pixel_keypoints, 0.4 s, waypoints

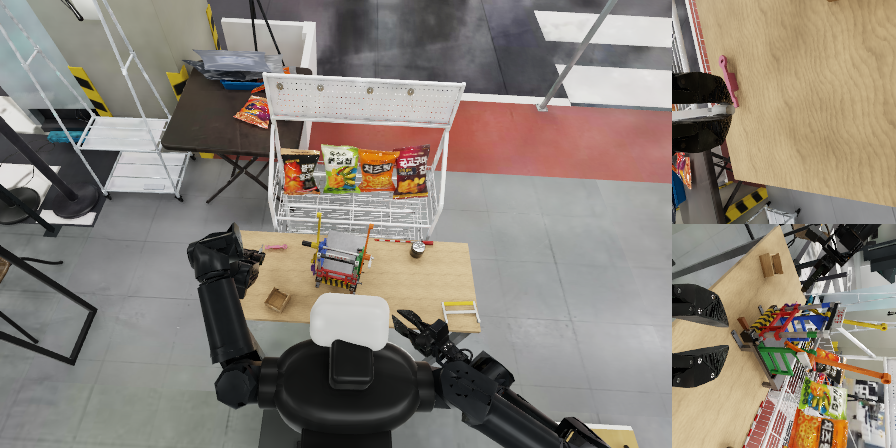R 202 302 1246, -59 -39 71, 77 -53 34, 22. L -306 119 1490, 5 -9 99, -96 -28 2, 12. Camera 1408, 3 -52 -85

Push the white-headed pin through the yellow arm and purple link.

R587668500555642499566629501 L419559477430544477433548477
